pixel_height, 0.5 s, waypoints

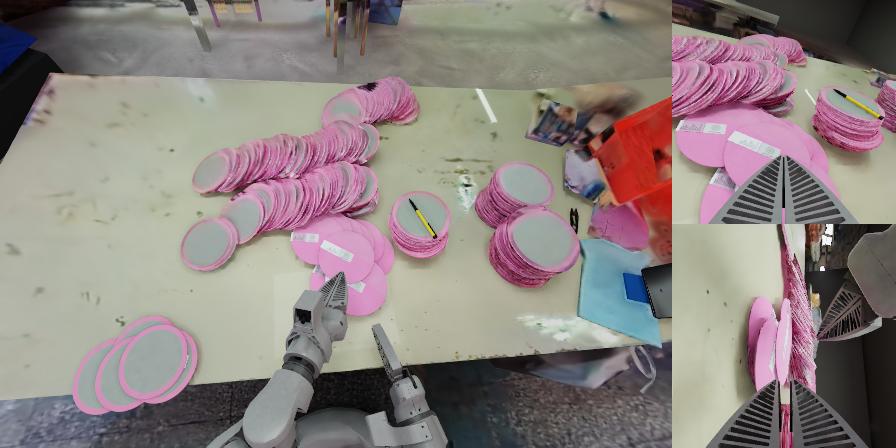R 115 692 56, -30 22 93, -5 -97 22, 11. L 26 646 175, 32 52 79, 94 -28 -20, 0. Base. Camera 777, 2 89 45, 100 -2 0

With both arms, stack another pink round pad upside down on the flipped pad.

R373331032500500499501 L347262072513522528501 B500500500
